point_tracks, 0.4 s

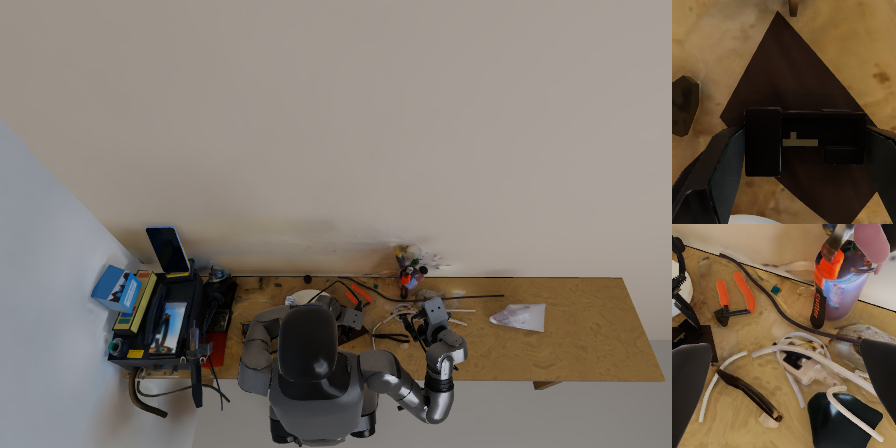R 225 246 1074, -37 -32 87, 91 -31 27, 82. L 35 331 1222, 40 60 70, -31 80 -51, 63. Camera 1224, -1 -54 -84
0: (443.5, 337.5, 0.969)
1: (401.1, 319.7, 1.060)
2: (432.4, 306.0, 1.088)
10: (331.8, 312.2, 1.139)
11: (343.3, 341.4, 1.201)
12: (351.0, 316.8, 1.243)

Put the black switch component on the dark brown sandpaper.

0: (443.5, 337.5, 0.969)
1: (401.1, 319.7, 1.060)
2: (432.5, 305.9, 1.087)
10: (331.7, 312.0, 1.138)
11: (342.7, 343.5, 1.196)
12: (351.6, 315.2, 1.245)
